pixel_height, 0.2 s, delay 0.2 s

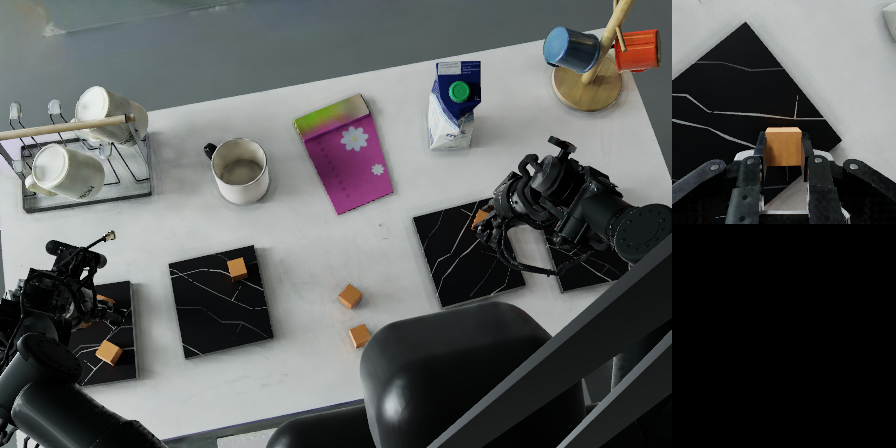R 255 1409 575, -26 95 17, 41 -6 91, 29. L -387 1411 421, 9 95 29, 95 0 -31, 29. Camera 1452, 0 93 37, 100 0 0

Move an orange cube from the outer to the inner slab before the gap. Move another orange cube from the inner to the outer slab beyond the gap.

R483222038500501501519 L104306037500500500518
